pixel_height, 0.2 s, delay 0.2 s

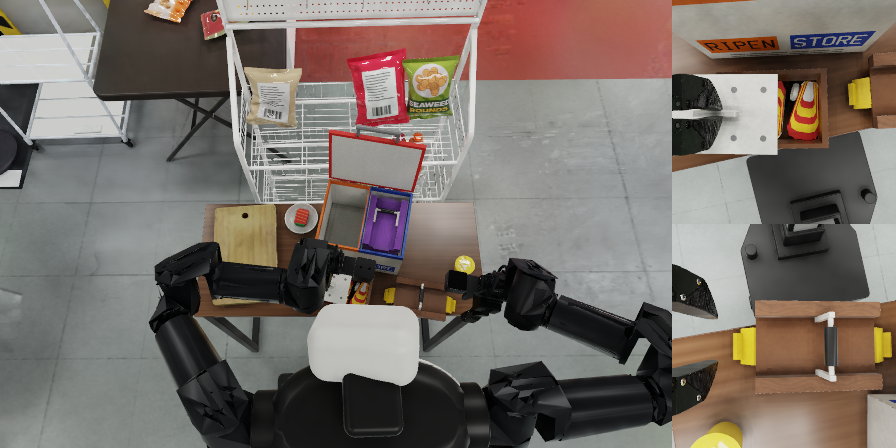R 337 1283 276, -17 99 1, 17 2 99, 44. L -41 1221 327, 4 100 -1, -23 0 -97, 7. Camera 1347, -1 93 38, 100 1 0

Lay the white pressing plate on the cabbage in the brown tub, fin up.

R463304066502500500501 L326283115500494500493
